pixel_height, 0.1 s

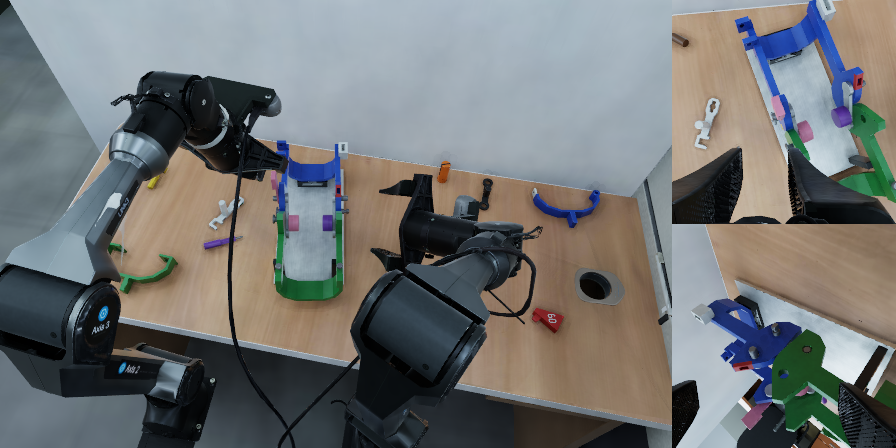R 83 668 467, -55 59 59, -15 63 -76, 90. L -126 589 509, 21 92 33, 93 -8 -35, 30. Camera 807, 1 82 57, 100 -1 0

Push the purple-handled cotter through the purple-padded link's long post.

R385222140500500500501 L241176206492476493499
